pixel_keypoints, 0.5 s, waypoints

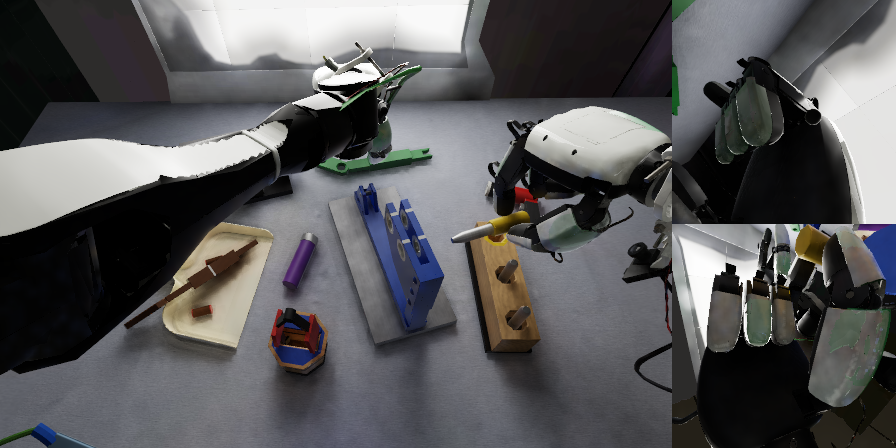R 187 -3 437, -77 44 46, 23 86 -45, 14, tips 47 91 67, 47 52 70, 23 73 8, 36 71 -7, 49 71 -22. L 56 -126 634, 59 37 71, -21 -79 58, 33, tips 27 -103 76, 27 -42 79, 18 -73 13, 35 -70 1, 50 -70 -13. Camera 500, -4 -57 -82

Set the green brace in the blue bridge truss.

R794412500669484493676508508t500501500i500500500 L501344552539388547548426544t500501500i500499500
